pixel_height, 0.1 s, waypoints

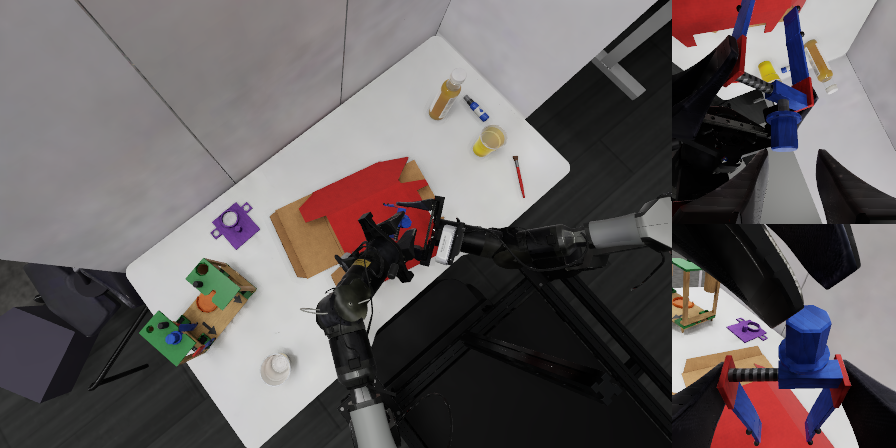R 135 692 138, -95 19 25, 18 -34 92, 77. L 131 624 121, 55 48 68, -58 -37 73, 34. Camera 948, 1 98 20, 100 -1 0

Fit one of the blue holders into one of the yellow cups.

R399224256501500500498 L400231328498500501501
